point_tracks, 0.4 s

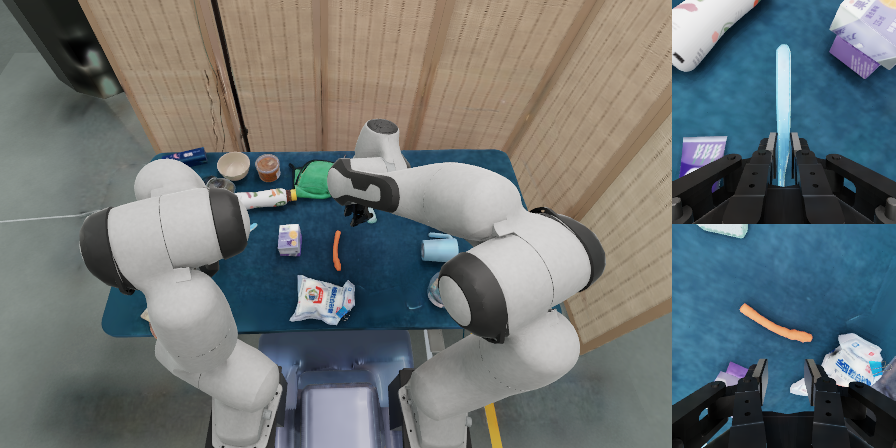R 45 -22 1083, -17 58 79, 45 76 -46, 31. L -333 57 1182, 33 16 93, 72 60 -36, 10. Camera 1128, 2 -52 -85
0: (361.1, 188.7, 0.988)
1: (347.6, 209.7, 1.095)
2: (356.0, 223.2, 1.071)
10: (203.8, 237.3, 1.070)
11: (232.0, 245.2, 1.176)
12: (226.0, 239.2, 1.187)

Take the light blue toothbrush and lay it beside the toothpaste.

0: (361.1, 188.8, 0.988)
1: (347.5, 209.7, 1.095)
2: (356.0, 223.3, 1.071)
10: (198.7, 241.2, 1.092)
11: (225.8, 246.9, 1.201)
12: (221.8, 243.0, 1.207)
